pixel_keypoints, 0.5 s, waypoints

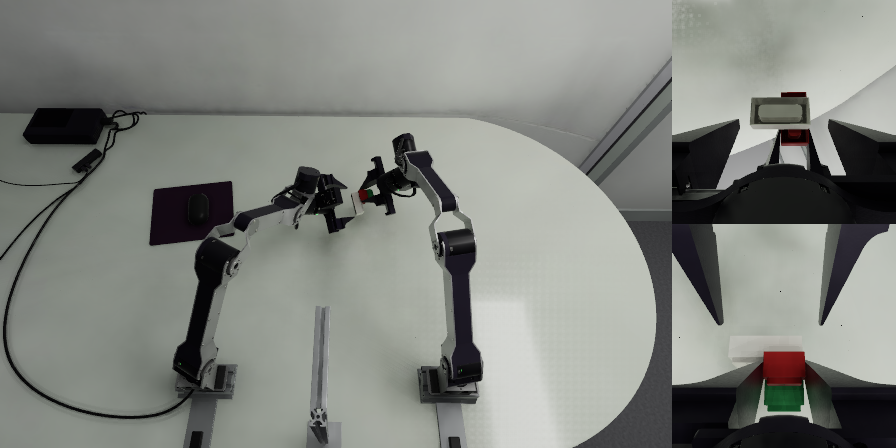R 81 -84 1135, -61 27 74, -23 -96 15, 31. L 33 -61 1127, 71 -6 70, -23 -96 15, 86. Camera 1029, 1 -52 -85

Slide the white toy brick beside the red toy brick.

R557436500529466501526449499 L488472521514447516522494518
